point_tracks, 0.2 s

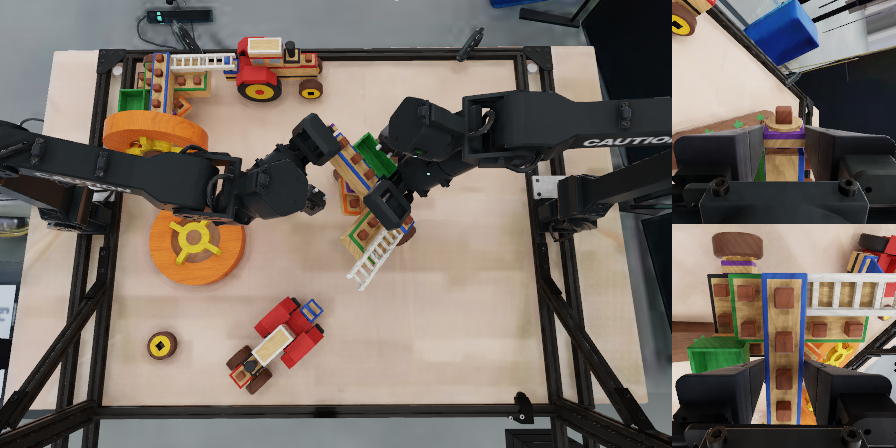R 72 -48 636, -53 27 80, -55 61 -57, 31. L -22 -136 619, 58 -60 56, 52 -26 -81, 30. Camera 805, 0 -20 -98
0: (435.6, 164.6, 0.540)
1: (388.4, 185.2, 0.651)
2: (373.0, 203.4, 0.622)
10: (270.1, 177.9, 0.552)
11: (329.9, 129.9, 0.599)
12: (314.0, 144.0, 0.640)

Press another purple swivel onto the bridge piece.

0: (434.6, 162.9, 0.538)
1: (383.0, 189.4, 0.640)
2: (377.0, 196.5, 0.629)
10: (270.5, 179.1, 0.552)
11: (326.7, 137.3, 0.611)
12: (320.4, 142.9, 0.628)
